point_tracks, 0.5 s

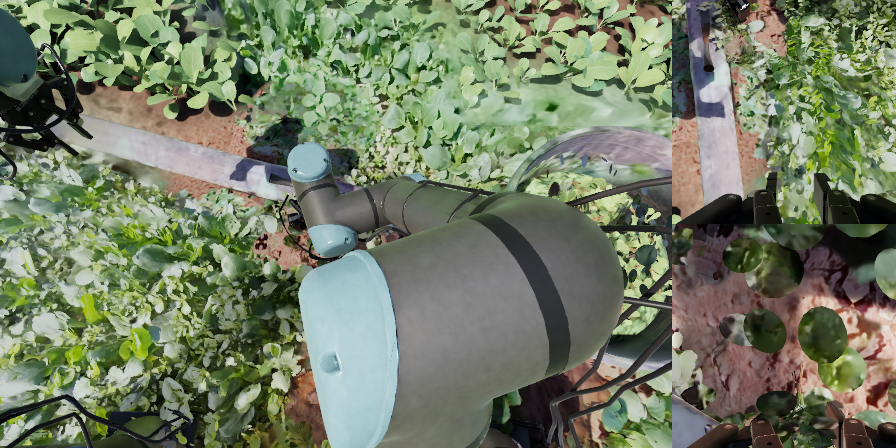R -40 8 915, 2 37 93, -97 23 -7, 44. L -460 -147 649, 18 43 89, -45 84 -32, 34. Camera 1135, -2 -37 -93
0: (316.9, 207.3, 0.803)
1: (332.6, 224.3, 0.917)
2: (307.7, 230.1, 0.912)
10: (11.2, 90.0, 0.542)
11: (66.0, 152.8, 0.640)
12: (86.3, 129.7, 0.657)

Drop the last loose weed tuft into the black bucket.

0: (317.0, 207.8, 0.805)
1: (324.9, 226.4, 0.918)
2: (315.6, 228.6, 0.916)
10: (11.1, 90.1, 0.542)
11: (66.0, 152.8, 0.640)
12: (86.1, 129.9, 0.657)
